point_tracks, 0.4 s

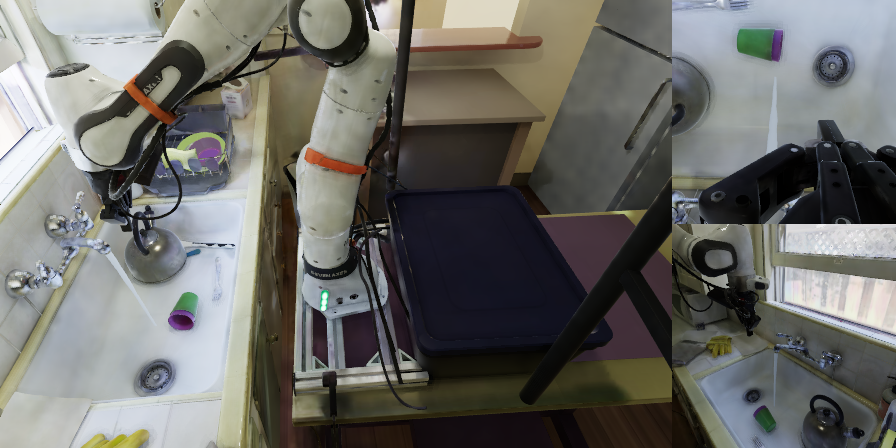R -470 5 850, -6 76 65, 13 65 -75, 1. Camera 862, 0 -74 -67
0: (109.5, 181.6, 0.773)
1: (128.0, 223.1, 0.858)
2: (125.4, 229.2, 0.843)

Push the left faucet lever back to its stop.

0: (91.2, 204.0, 0.779)
1: (106.7, 242.8, 0.863)
2: (103.5, 249.2, 0.847)
